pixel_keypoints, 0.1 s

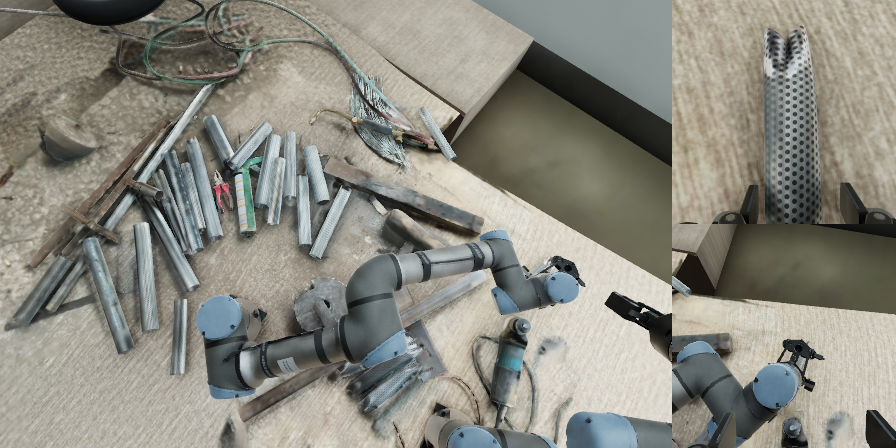R 552 152 702, 22 -16 96, 89 43 -14, 87. L 629 197 1234, 24 13 96, 62 74 -25, 59. Camera 1258, 0 -33 -95

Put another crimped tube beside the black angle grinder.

L704592492702603493686579491
